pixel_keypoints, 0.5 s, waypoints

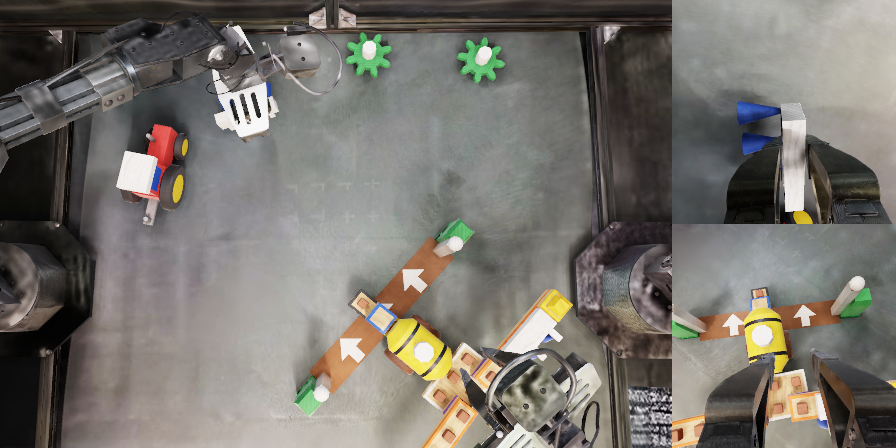R 165 163 633, -42 -36 83, 75 -65 10, 26. L -120 -174 829, 14 15 98, 29 94 -18, 15. Camera 861, -1 -12 -99

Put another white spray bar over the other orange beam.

R659794528573711516605667517 L416312466451375465447358465
